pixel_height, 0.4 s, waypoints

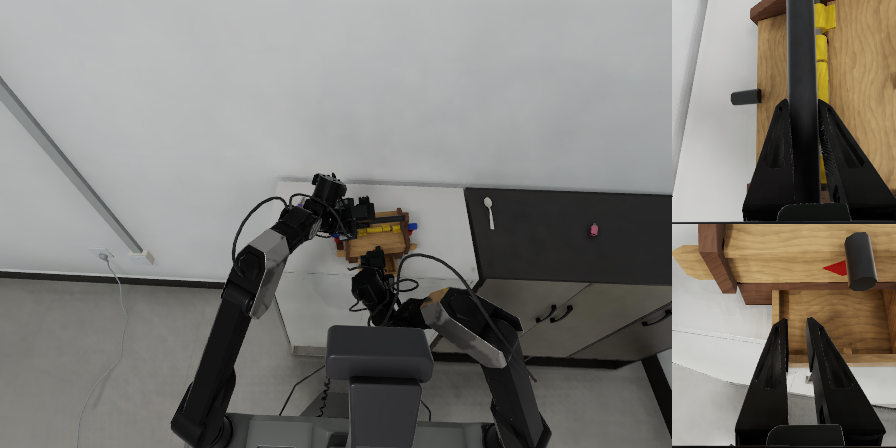R 84 874 453, -10 49 86, 99 2 11, 14. L 78 810 557, 70 61 36, 11 41 -91, 17. Camera 927, 0 83 56, 100 0 0

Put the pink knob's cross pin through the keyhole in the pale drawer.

R391269067499500499521 L365224110497499502483
